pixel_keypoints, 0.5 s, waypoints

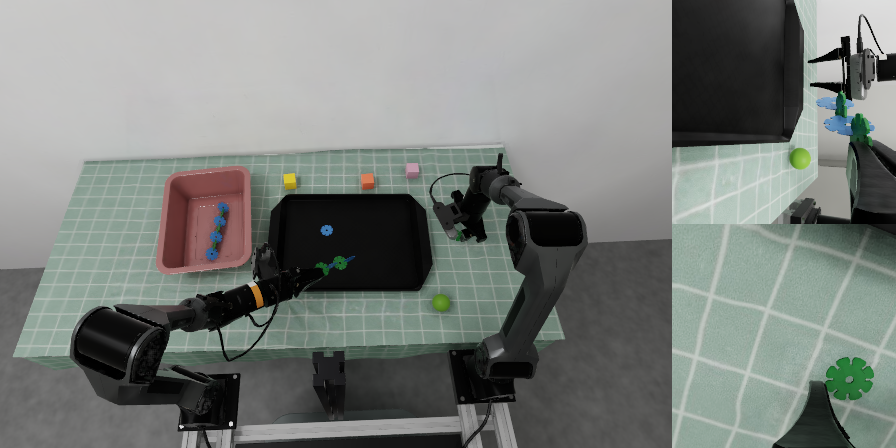R 326 15 1014, 2 49 87, -31 -82 47, 47. L -44 110 846, 84 -25 48, 31 -49 -81, 1. Camera 932, -1 -49 -87

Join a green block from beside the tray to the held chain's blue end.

R634483533627534528614500531 L429602500481573503479576497
